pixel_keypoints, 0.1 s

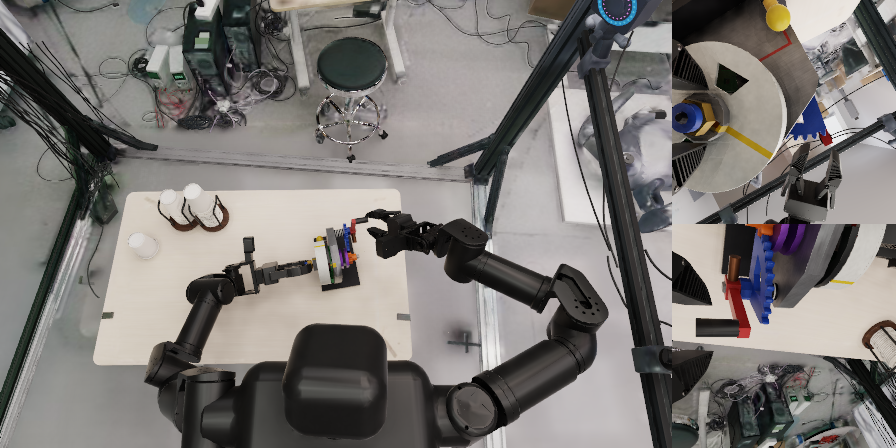R 104 -5 1177, -60 -17 78, -14 -94 -32, 36. L -85 132 1245, 98 -17 4, 7 12 -99, 42. Camera 1288, -1 -38 -93

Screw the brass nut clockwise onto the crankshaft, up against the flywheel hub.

R564509500536513501534482499 L434571499471557497473566502
